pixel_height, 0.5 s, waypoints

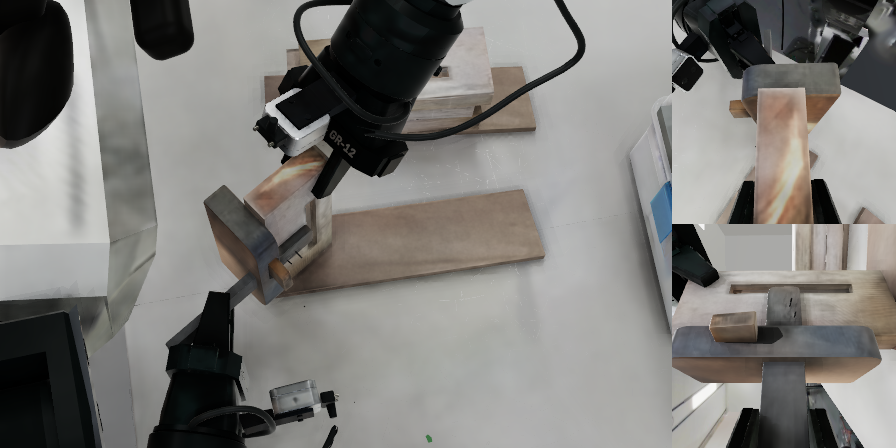R -111 875 266, 11 1 99, -1 100 0, 29. L -21 796 378, -47 77 -44, -68 0 73, 28. Camera 988, 0 93 38, 100 0 0

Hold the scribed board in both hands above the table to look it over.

R220316101499501500484 L312169191500500501485
